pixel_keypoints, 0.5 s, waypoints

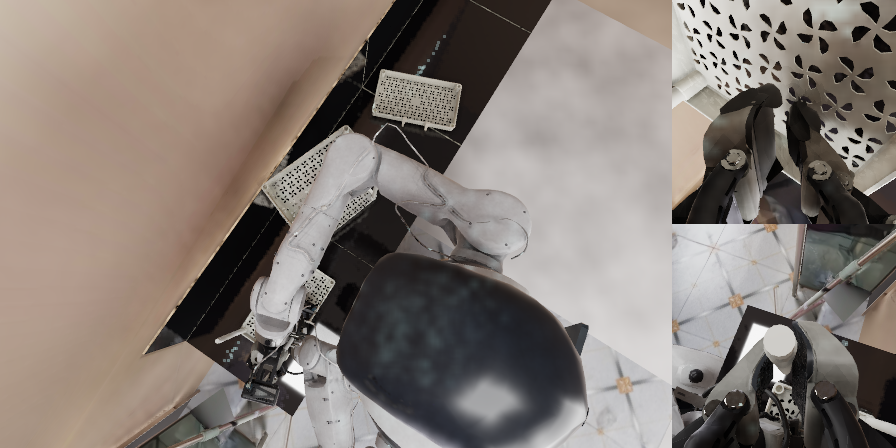R -168 369 845, -21 90 39, -97 -24 2, 10. L -171 334 1098, -56 2 83, 75 43 50, 3. Camera 1196, 0 -18 -98

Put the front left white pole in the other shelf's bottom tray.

R425614425411663457403656456 L462681500445667498441666502
